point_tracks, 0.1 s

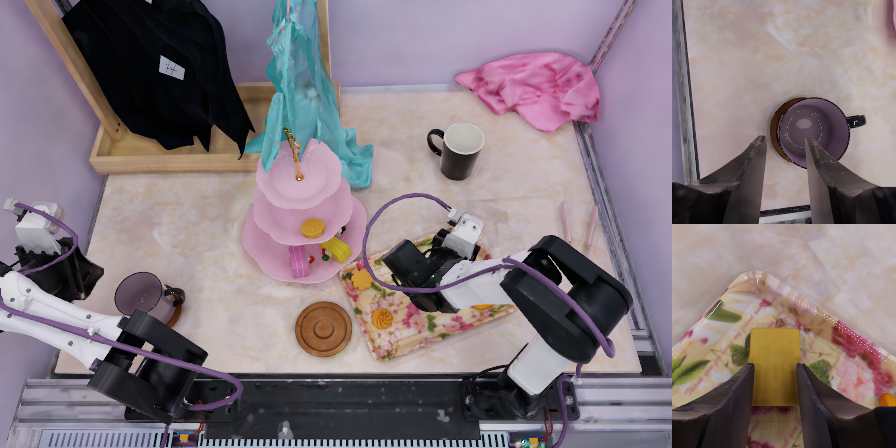R 249 65 1023, 54 -46 70, 82 45 -35, 32. L -418 76 844, 17 -39 91, 99 4 -16, 29. Camera 954, -5 -50 -86
0: (434.4, 288.4, 0.939)
1: (446.7, 250.1, 1.032)
2: (470.1, 262.2, 1.014)
10: (37.1, 307.5, 0.736)
11: (100.8, 269.8, 0.840)
12: (74.2, 268.3, 0.848)

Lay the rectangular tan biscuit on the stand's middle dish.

0: (434.0, 276.7, 0.886)
1: (447.1, 238.1, 0.978)
2: (457.0, 241.7, 0.972)
10: (37.2, 307.4, 0.736)
11: (101.0, 269.7, 0.840)
12: (74.2, 268.2, 0.848)
